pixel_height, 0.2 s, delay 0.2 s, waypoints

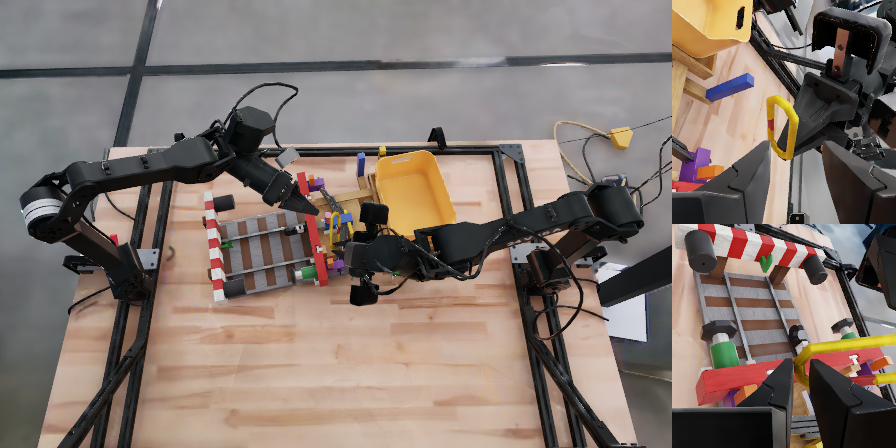R -6 805 328, -77 52 37, 13 -45 89, 8. L -56 762 387, 83 34 -44, 9 -86 -50, 27. Camera 1017, -1 90 43, 100 1 0

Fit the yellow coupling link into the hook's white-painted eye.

R339248212501500501492 L318215251501501500493
